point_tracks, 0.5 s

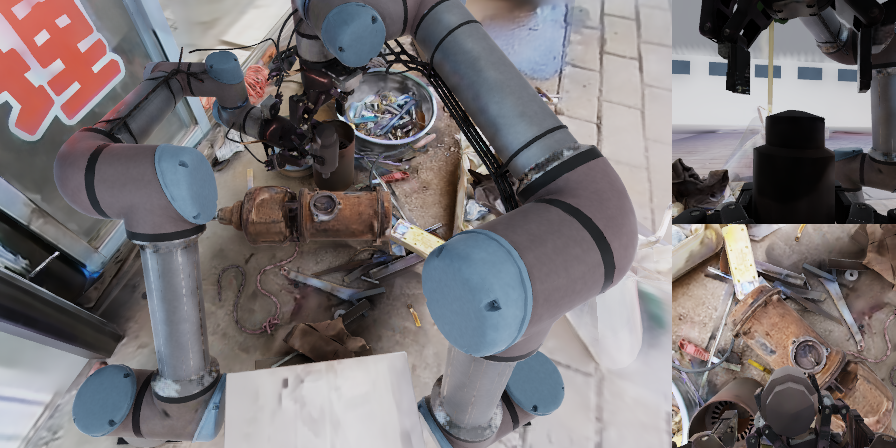R -26 -213 780, 2 52 85, -74 58 -34, 87. L -17 -167 847, 87 41 -27, -49 74 -45, 62. Camera 924, -2 -52 -85
0: (320.9, 75.9, 0.678)
1: (342.4, 112.7, 0.798)
2: (304.8, 137.1, 0.762)
10: (286.0, 134.7, 0.880)
11: (319.8, 164.1, 0.829)
12: (337.4, 141.2, 0.866)

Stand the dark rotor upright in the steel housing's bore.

0: (323.5, 94.8, 0.715)
1: (343.0, 127.6, 0.835)
2: (308.4, 150.6, 0.800)
10: (286.0, 134.5, 0.879)
11: (324.3, 158.2, 0.837)
12: (333.3, 146.5, 0.856)
